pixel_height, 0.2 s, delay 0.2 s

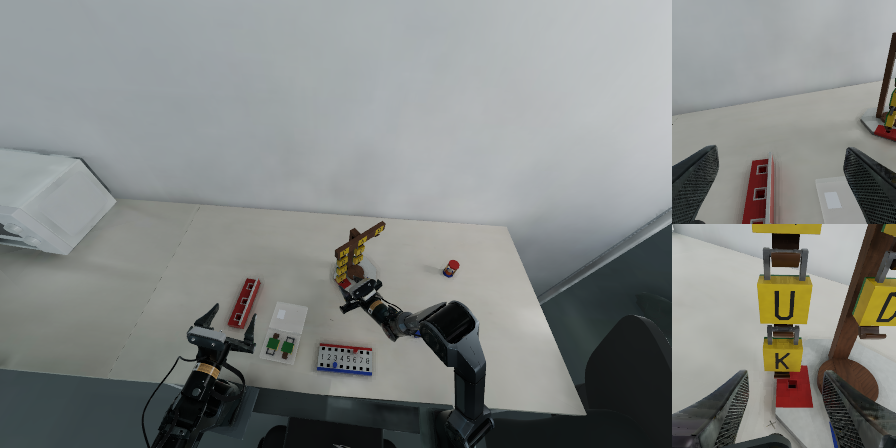R 65 845 419, -55 35 76, 81 -2 59, 57. L -252 705 259, 17 17 97, 97 15 -20, 100. Camera 917, 2 78 63, 100 -2 0

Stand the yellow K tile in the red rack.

R349284075501500502501 L235314212
